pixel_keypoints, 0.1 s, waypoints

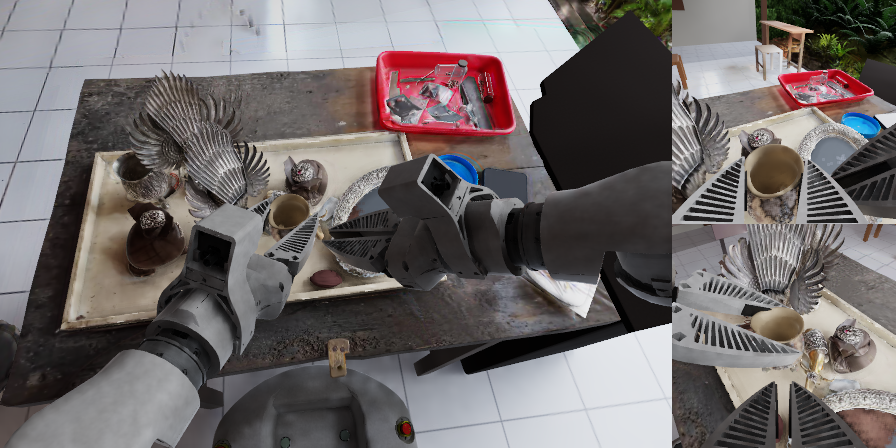R 0 21 498, -67 5 74, 45 -77 45, 12. L -61 -12 496, 27 -49 83, 94 32 -12, 54. Base. Camera 568, 5 -48 -87

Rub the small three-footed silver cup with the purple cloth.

R572521499496534502504512497 L414561500474494502437475498 B500500500
